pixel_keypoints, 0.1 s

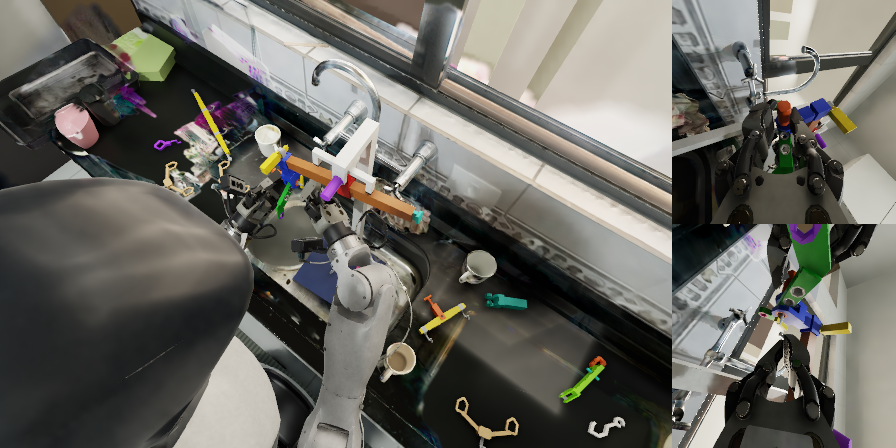R -52 -84 786, -46 -83 32, -66 8 -75, 0. L -126 -104 837, 64 -76 -12, -38 -17 -91, 16. Camera 931, 0 -45 -89

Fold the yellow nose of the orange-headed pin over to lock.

R501512500 L411492500440428504447433496
